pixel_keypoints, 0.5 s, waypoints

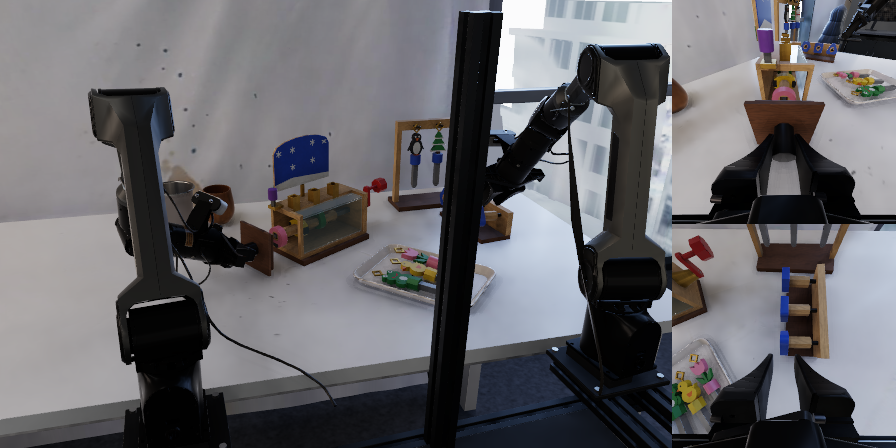R 325 -54 1186, -27 61 75, 93 -5 37, 27. L -176 52 1083, 63 17 76, 70 29 -65, 26. Camera 528, 0 -92 -40

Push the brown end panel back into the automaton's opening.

R684402500644462499664461501 L363519509417534515411528500
